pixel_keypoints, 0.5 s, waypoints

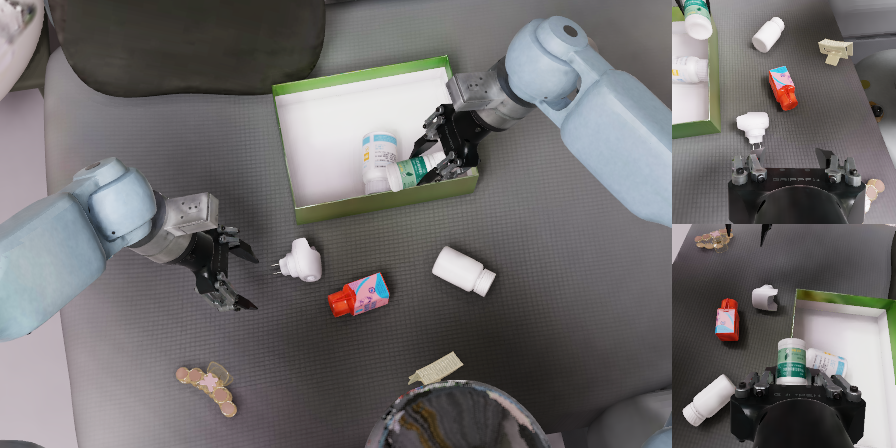R 115 -76 1480, -45 40 80, -27 -91 30, 38. L -112 82 1442, 48 36 80, 1 91 -41, 67. Camera 1477, 0 -38 -92

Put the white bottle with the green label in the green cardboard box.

R640280522598364523591319521 L323601490351714486388630482
